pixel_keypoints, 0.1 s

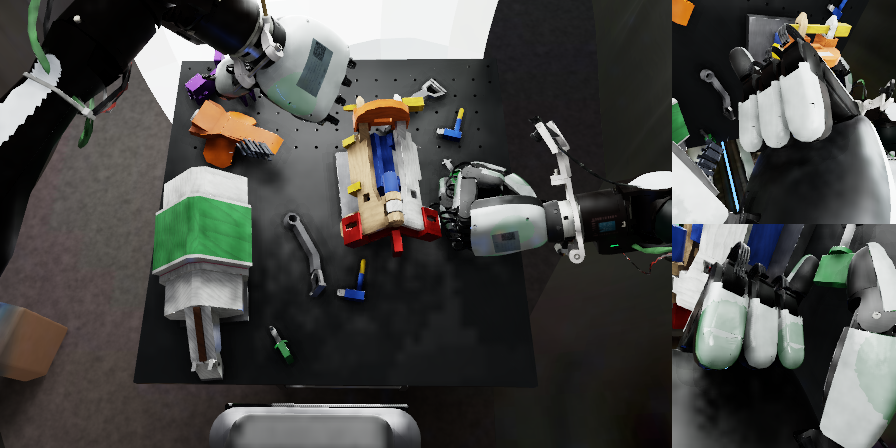R 169 -61 745, -27 -25 93, 91 -39 16, 24, tips 40 96 68, 43 49 76, 23 76 1, 39 72 -12, 53 71 -25. L -82 -152 660, -40 43 81, 92 23 33, 65, tips 31 -118 78, 35 -30 88, 15 -76 10, 30 -76 -4, 44 -76 -15. Camera 700, -3 -39 -92

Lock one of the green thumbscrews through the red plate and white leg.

R678452486618431489638419486t500500500i500499500 L467204500467329501396295498t500501500i500500500
